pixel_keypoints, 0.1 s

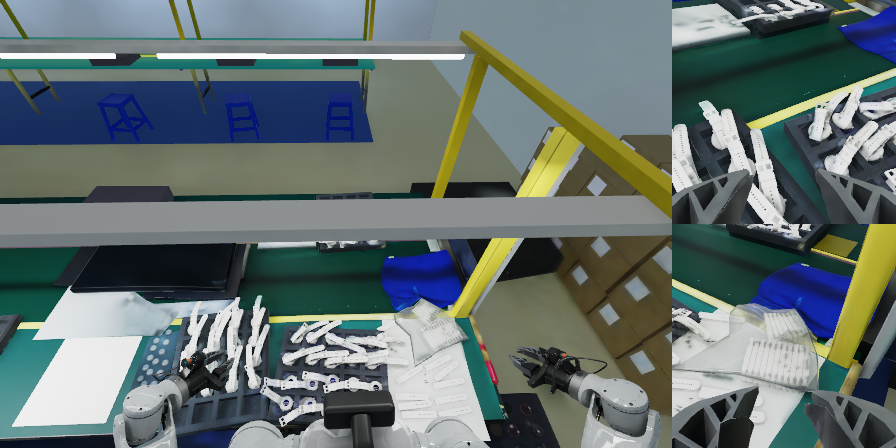R 540 390 897, -42 -10 90, 85 -38 35, 32. L -332 404 911, 42 -11 90, 87 31 -37, 35. Camera 1178, 1 -71 -71

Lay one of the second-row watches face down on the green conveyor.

R723728500675701502684689498 L377719545415697531406684532
